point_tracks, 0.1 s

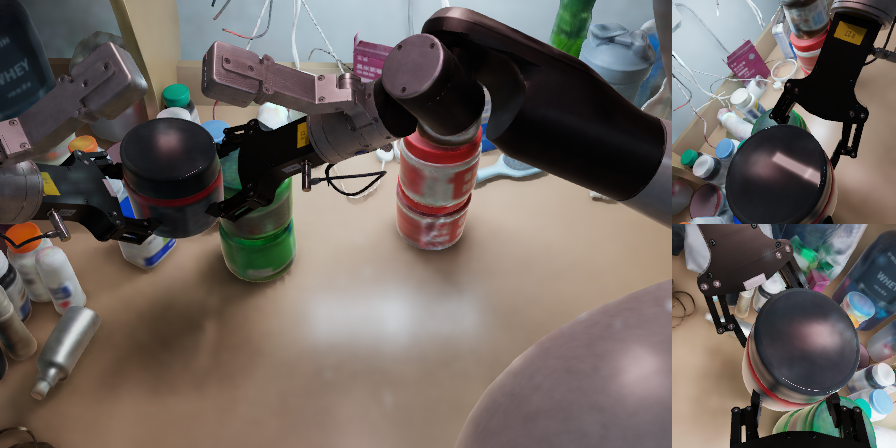R -121 -48 709, -81 26 52, -4 -92 40, 61. L -207 -26 683, 40 1 91, 53 81 -25, 61. Camera 726, -1 -68 -73
0: (311.3, 141.3, 0.646)
1: (219.2, 213.6, 0.692)
2: (221.7, 144.6, 0.725)
10: (34.6, 191.0, 0.574)
11: (149.5, 230.3, 0.673)
12: (113.0, 166.3, 0.693)

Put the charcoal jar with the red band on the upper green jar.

0: (338.5, 108.2, 0.653)
1: (243.9, 178.0, 0.700)
2: (246.3, 114.5, 0.730)
10: (87.2, 144.7, 0.593)
11: (194.3, 188.3, 0.690)
12: (162.2, 128.4, 0.710)
